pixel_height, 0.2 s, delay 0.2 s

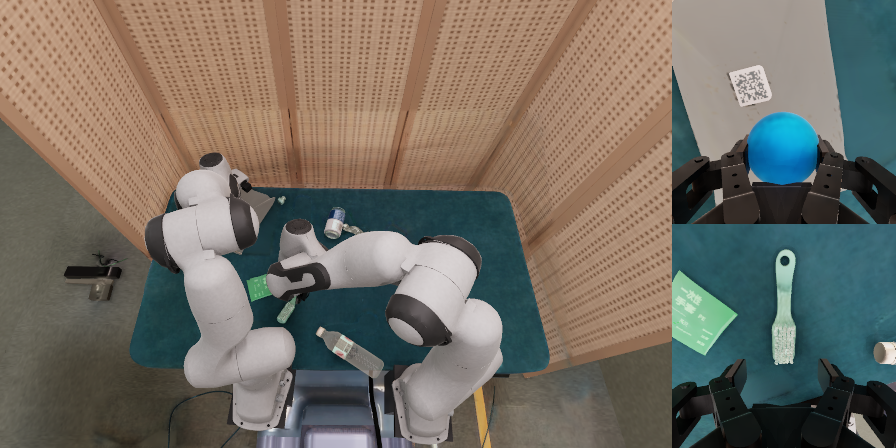R -133 1159 382, -15 96 -25, 87 1 -50, 65. L -355 1197 701, 0 100 0, 79 -1 -62, 50. Camera 1268, 2 87 49, 100 -2 0

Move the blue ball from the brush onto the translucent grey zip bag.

R288304052500501499500 L235215071500500500460
